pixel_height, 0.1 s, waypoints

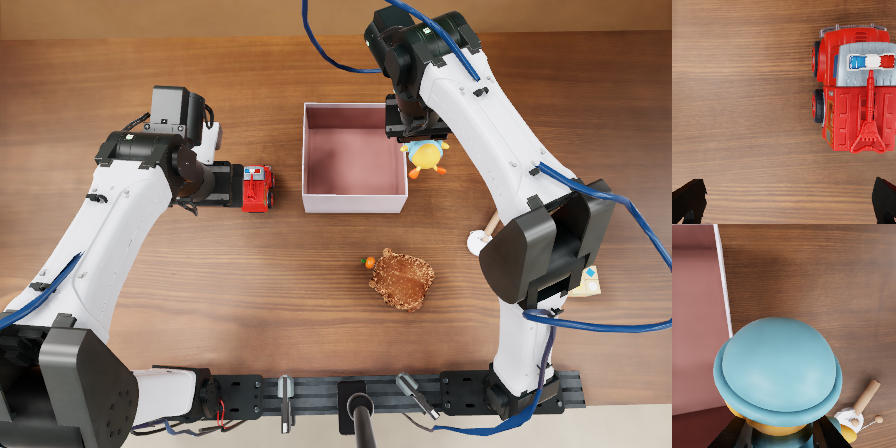R 147 611 353, 25 95 16, 97 -25 -6, 30. L -206 649 265, -2 97 24, 100 2 0, 79. Camera 780, 0 95 30, 100 0 0

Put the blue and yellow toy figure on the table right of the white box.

R452133165498497499470 L210191139503501500501
